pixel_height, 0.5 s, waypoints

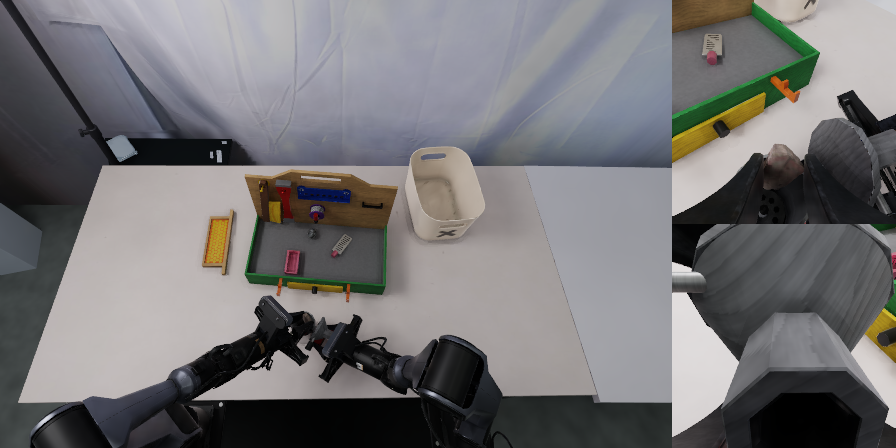R -23 926 191, -76 48 44, 51 1 86, 40. L -59 857 211, 66 54 52, 68 -15 -72, 26. Camera 988, 2 88 48, 100 -2 0

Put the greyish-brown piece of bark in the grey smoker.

R319336061499500499460 L302322122500498500515
